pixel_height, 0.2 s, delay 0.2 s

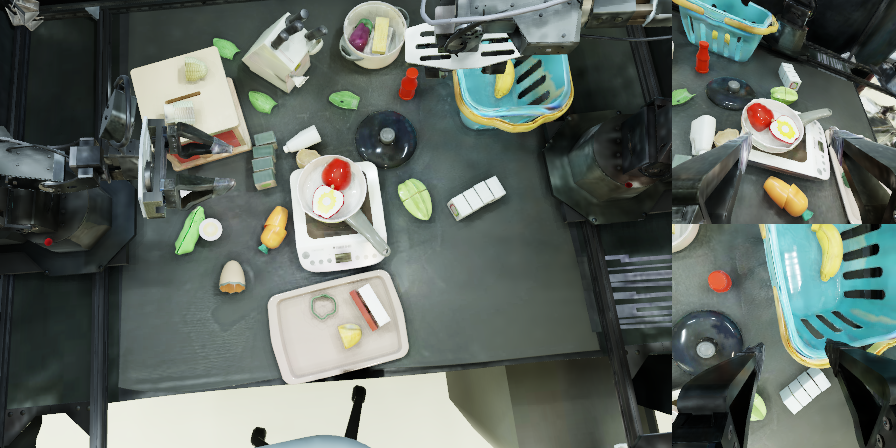R 182 591 355, 24 93 27, 97 -23 -8, 46. L -160 596 210, 97 21 11, 19 -38 -91, 60. Camera 783, -1 98 21, 100 1 0

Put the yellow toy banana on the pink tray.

R495053181489500494499 L226166187500500500500
